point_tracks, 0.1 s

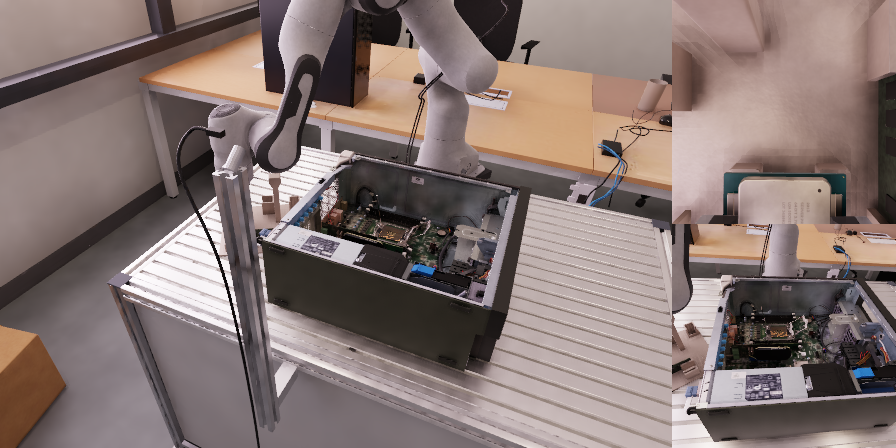R -244 -23 1151, 0 81 59, 12 58 -80, 38. Camera 702, 0 -81 -59
0: (235.2, 174.2, 1.080)
1: (242.0, 208.8, 1.174)
2: (240.8, 221.5, 1.127)

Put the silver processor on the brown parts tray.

0: (232.3, 179.4, 1.085)
1: (239.2, 214.0, 1.176)
2: (238.1, 225.8, 1.133)
